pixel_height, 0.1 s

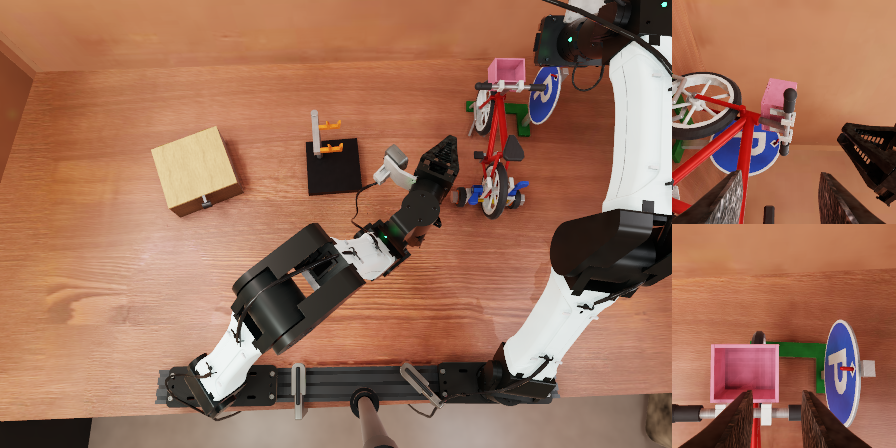R 343 514 480, 4 79 61, 100 -1 -5, 26. L 191 616 352, 45 -3 89, -3 -100 -2, 40. Camera 786, -2 95 32, 100 2 0

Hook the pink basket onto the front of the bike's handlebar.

R546049269499500500500 L448148170500500500501
